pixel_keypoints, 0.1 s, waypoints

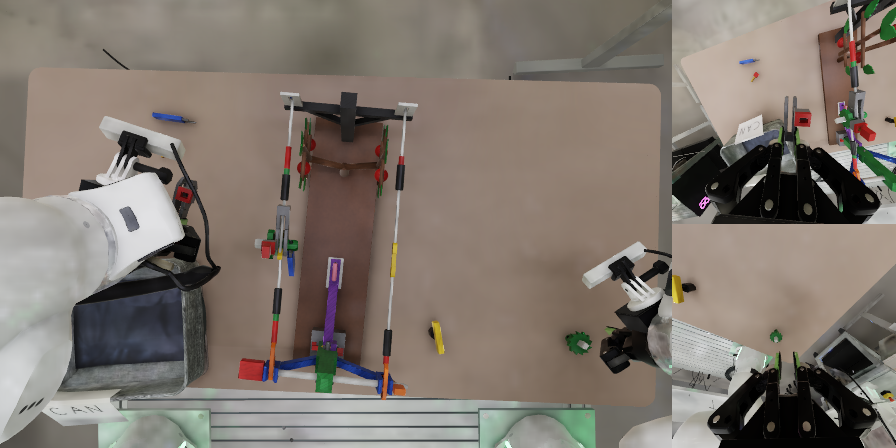R 417 153 657, 18 13 97, 79 -61 -6, 25. L -210 2 579, 7 -10 99, 95 32 -3, 17. Camera 852, -2 -2 -100

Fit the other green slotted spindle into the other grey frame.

R818670520767675514794644514 L276521452338505462324496461
